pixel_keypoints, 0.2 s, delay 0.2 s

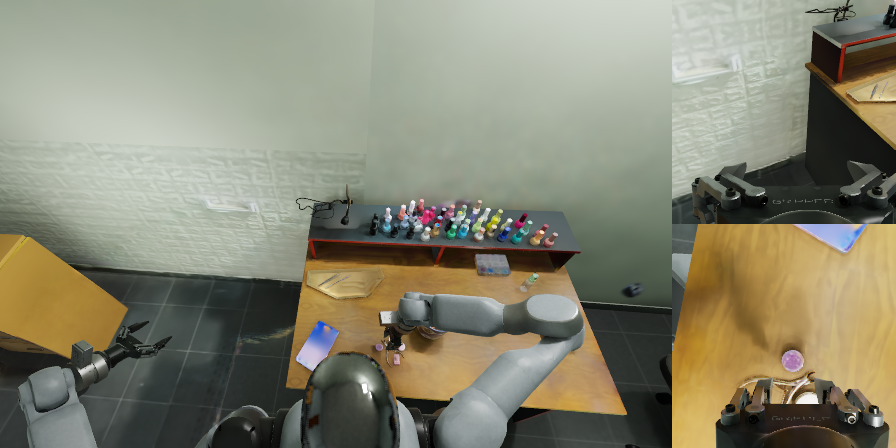R 184 438 1189, -18 62 77, -6 -78 62, 43. L -556 331 1021, 41 -22 89, 88 35 -32, 102. Camera 1272, -3 -62 -78

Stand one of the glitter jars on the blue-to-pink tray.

R557660503549689506546667500
